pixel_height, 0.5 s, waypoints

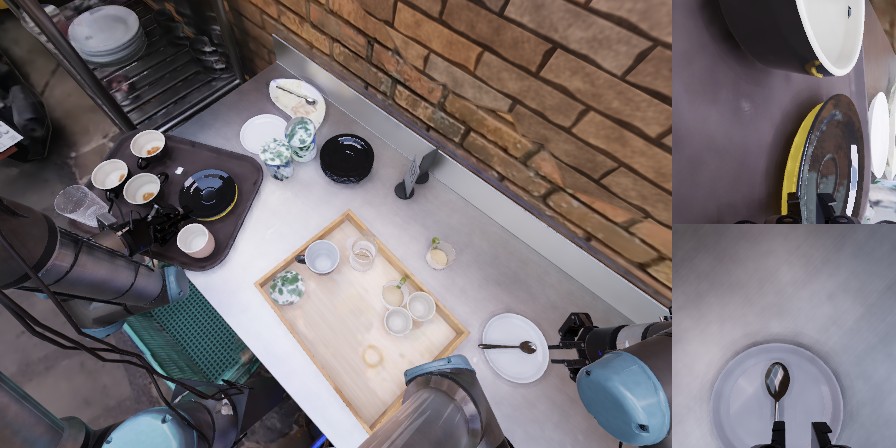R 422 631 7, 0 100 0, -2 0 -100, 19. L -384 729 346, 49 53 69, 31 -85 43, 13. Camera 766, 0 92 40, 100 0 0

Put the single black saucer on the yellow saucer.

R559354134500500500501 L178214057500500500501
